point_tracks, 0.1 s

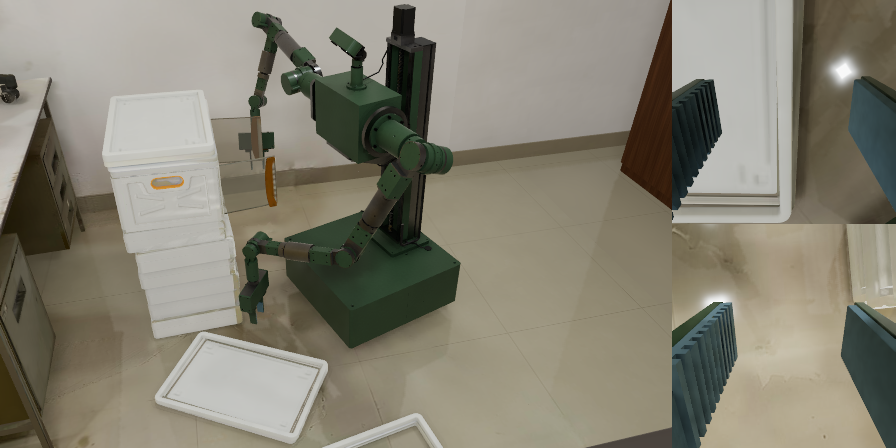R -347 -255 2621, 2 97 24, -99 5 -14, 45. L -283 325 2120, 1 83 56, 29 -54 79, 55. Base. Head -9 49. Camera 1666, 0 -83 -56
0: (256.4, 139.3, 2.592)
1: (265.1, 166.2, 2.626)
2: (250.4, 166.7, 2.617)
10: (254.3, 289.2, 2.052)
11: (261.2, 307.8, 2.149)
12: (252.9, 321.8, 2.090)
base: (0.000, 0.000, 0.000)
head: (-0.149, 0.852)

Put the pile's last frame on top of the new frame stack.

0: (256.6, 142.1, 2.600)
1: (265.1, 168.9, 2.634)
2: (250.8, 169.5, 2.625)
10: (254.5, 292.2, 2.060)
11: (261.4, 310.7, 2.157)
12: (253.2, 324.6, 2.098)
